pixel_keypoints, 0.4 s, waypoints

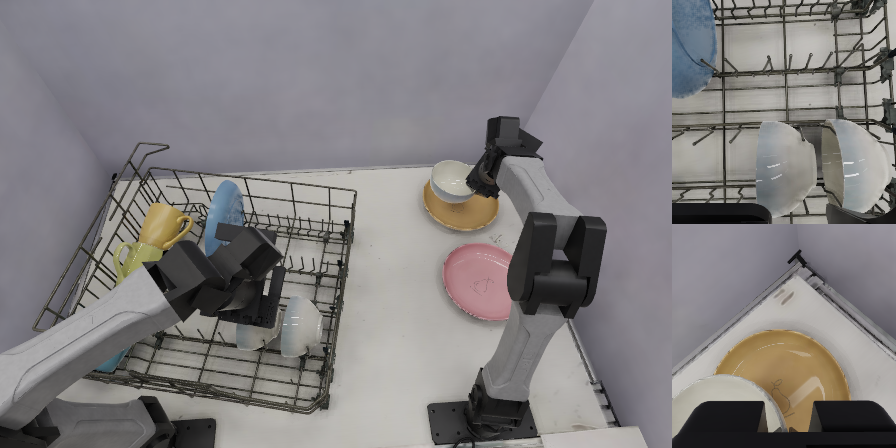R 337 -80 949, 24 -2 97, 79 58 -18, 5. L -156 164 699, 6 18 98, 98 16 -9, 74. Camera 844, 0 -57 -82

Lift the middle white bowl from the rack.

R650448507645445502652452503 L392642501440644500390632502
